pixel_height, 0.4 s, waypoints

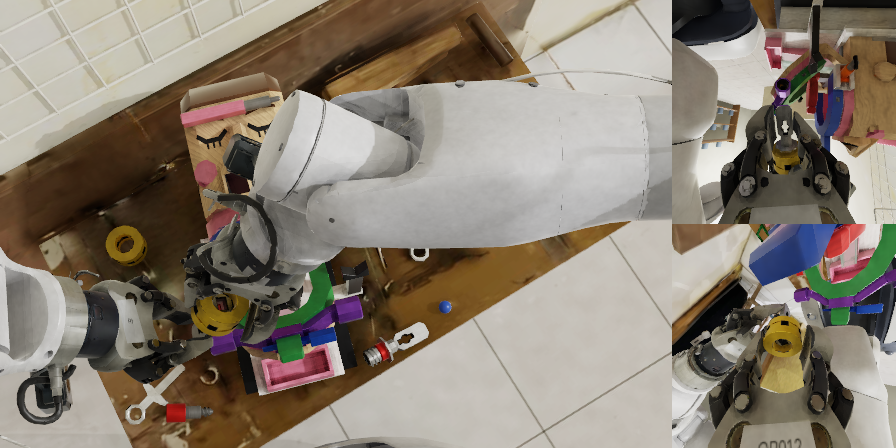R -104 795 134, -43 87 -24, 89 37 -26, 50. L -136 850 120, 60 80 5, -22 10 97, 22. Camera 1114, 0 97 26, 100 0 0

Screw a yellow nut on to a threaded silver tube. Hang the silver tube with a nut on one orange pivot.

R222307317454594474498 L193332265500500500486
